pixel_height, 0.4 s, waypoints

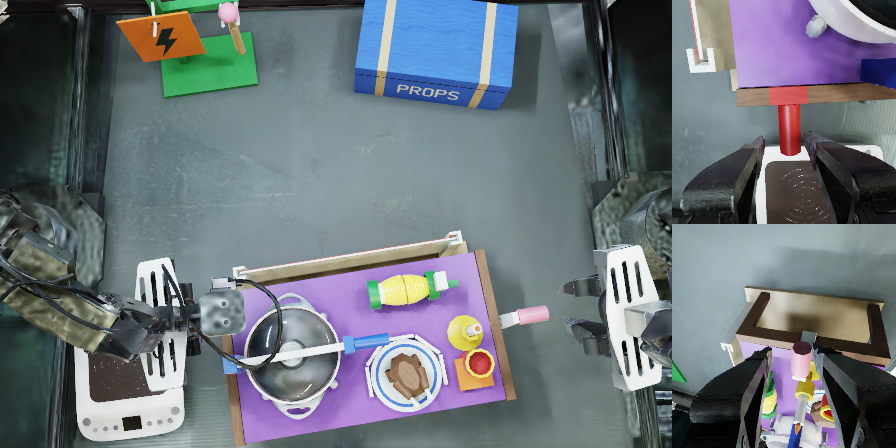R 273 751 59, -24 94 22, 16 26 -95, 30. L -197 825 45, 23 97 5, 15 2 -99, 31. Camera 949, -1 98 21, 100 1 0

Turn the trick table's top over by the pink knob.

R568309201499500501501 L189324144499501498500
